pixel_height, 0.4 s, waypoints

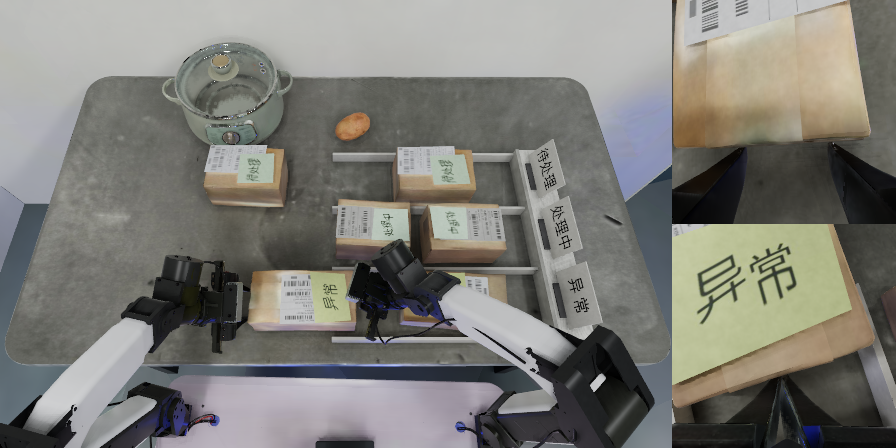R 52 850 243, -48 86 15, 30 0 95, 0. L -175 852 234, 52 81 26, -1 32 -95, 50. Camera 902, 0 90 44, 100 0 0

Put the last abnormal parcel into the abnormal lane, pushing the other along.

R349300064501492514500 L255302056504505490501
